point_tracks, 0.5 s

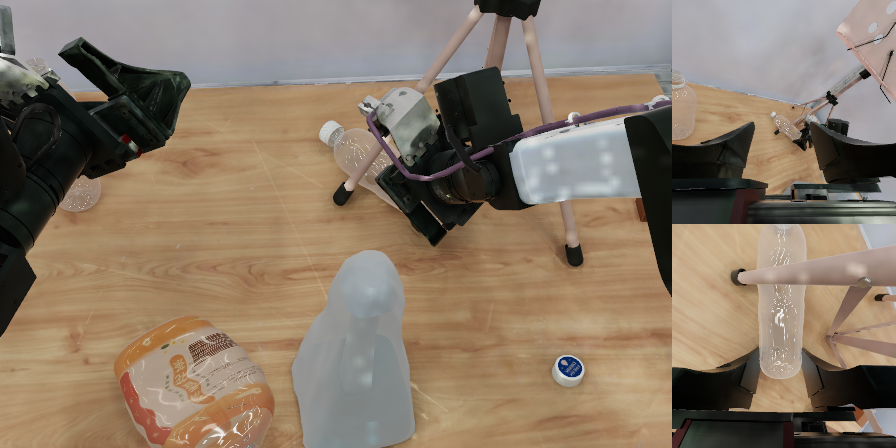R 116 -24 911, -32 0 95, 67 -71 23, 56. L -177 -115 678, 28 -76 59, 78 -18 -60, 88. Camera 707, 0 -65 -76
0: (483.7, 200.5, 0.797)
1: (412.2, 226.3, 0.902)
2: (453.0, 181.5, 0.920)
10: (73.1, 194.3, 0.607)
11: (177.5, 76.8, 0.645)
12: (101.3, 110.8, 0.710)

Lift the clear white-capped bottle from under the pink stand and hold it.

0: (501.2, 211.4, 0.783)
1: (437.6, 225.1, 0.892)
2: (457.2, 203.5, 0.901)
10: (73.2, 194.7, 0.608)
11: (177.5, 77.0, 0.645)
12: (101.4, 110.9, 0.710)
